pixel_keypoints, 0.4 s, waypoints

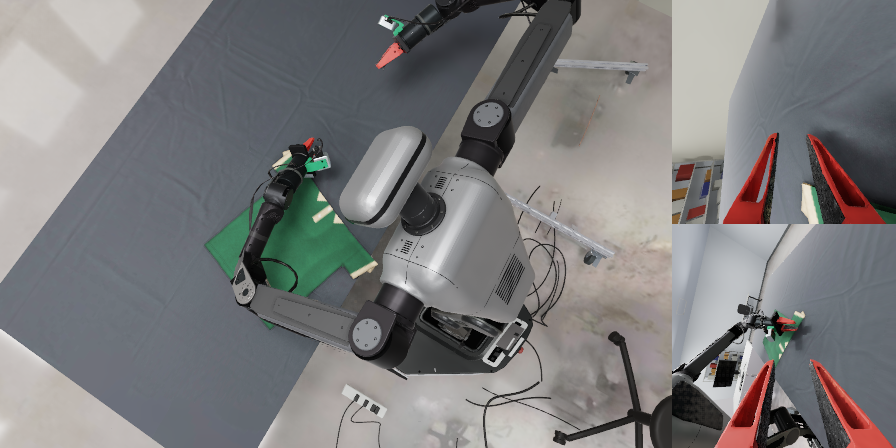R 122 -434 1249, -76 59 27, 3 -38 93, 36. L -72 -232 1366, 35 -68 64, 27 73 63, 29. Camera 1363, 0 -19 -98

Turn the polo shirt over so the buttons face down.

R580216500545263503544262497 L457431484477405486469380482
